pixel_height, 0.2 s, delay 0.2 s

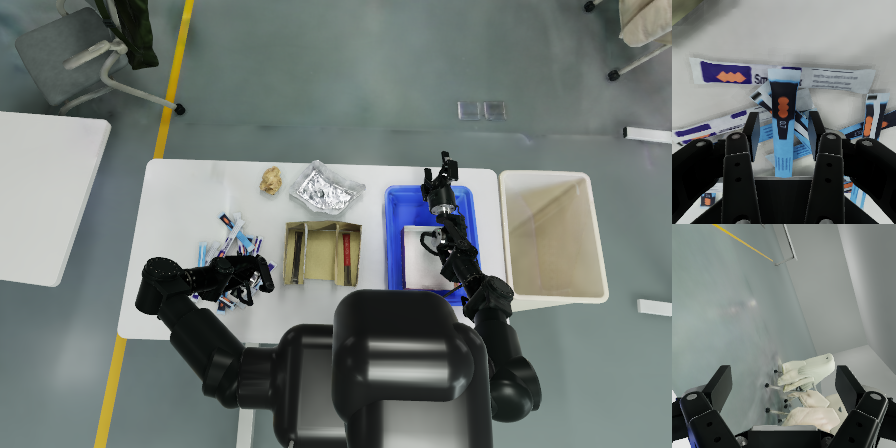R 295 1142 551, -2 14 99, 35 -92 14, 87. L -259 1293 229, -15 98 9, -53 0 -85, 42. Camera 1351, 0 95 30, 100 0 0

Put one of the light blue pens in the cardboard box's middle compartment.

L251280038500500500458
